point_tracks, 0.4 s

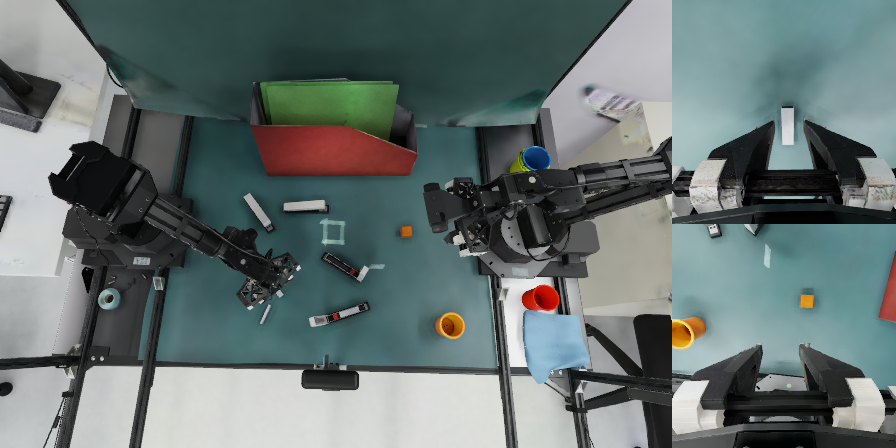R 234 11 809, -26 31 91, -12 -95 29, 37. L -155 155 953, -1 30 95, 76 -62 21, 29. Camera 975, 1 -30 -95
0: (480.4, 209.3, 0.700)
1: (448.8, 241.9, 0.801)
2: (443.3, 216.3, 0.818)
10: (266.4, 277.9, 0.839)
11: (281.8, 279.7, 0.958)
12: (266.4, 292.4, 0.948)

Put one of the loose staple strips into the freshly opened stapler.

0: (480.3, 209.2, 0.699)
1: (448.8, 242.0, 0.801)
2: (443.3, 216.1, 0.817)
10: (266.2, 277.4, 0.843)
11: (280.7, 279.2, 0.963)
12: (265.7, 291.5, 0.953)
